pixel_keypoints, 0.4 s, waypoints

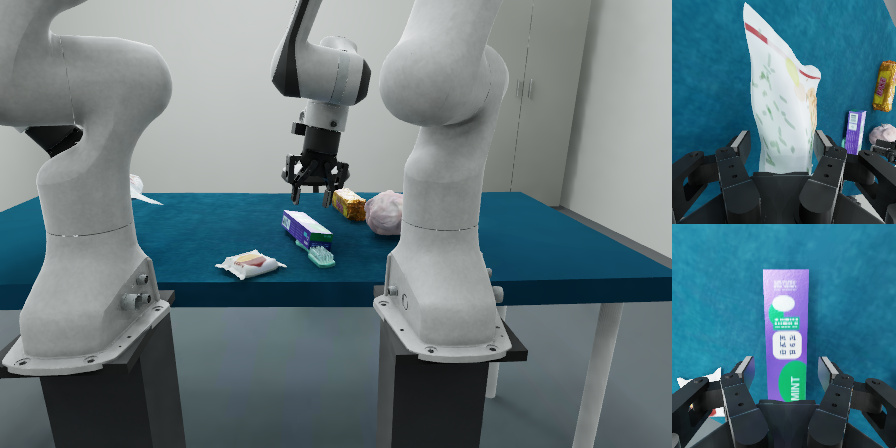R -54 -53 983, -18 96 23, 90 7 42, 62. L -469 -91 919, 53 68 51, 72 -68 16, 61. Camera 339, 0 -95 -30

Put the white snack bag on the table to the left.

R483384505455462502493468505 L190395464260441466231480470
